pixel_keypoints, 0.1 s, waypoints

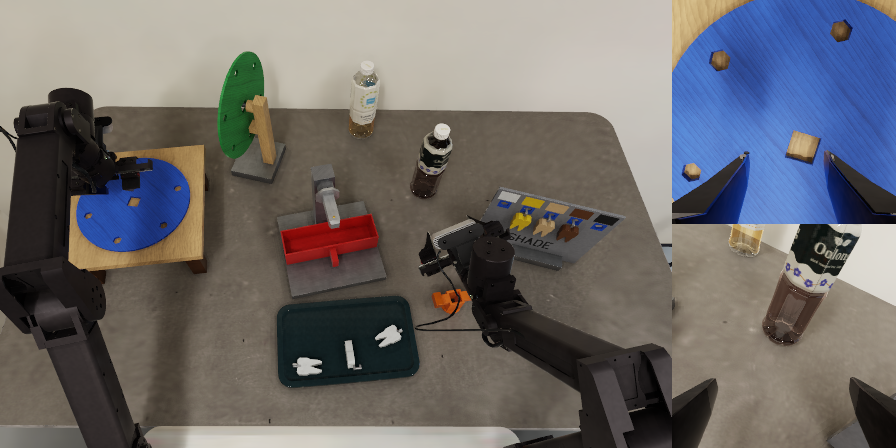R 223 9 870, -13 -57 81, 91 -39 -12, 79. L -415 -66 851, -7 29 95, 99 -13 11, 44. Camera 873, 1 -50 -87

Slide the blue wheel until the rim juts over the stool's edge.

R647570477593549488637501494 L262412500307450499275455501
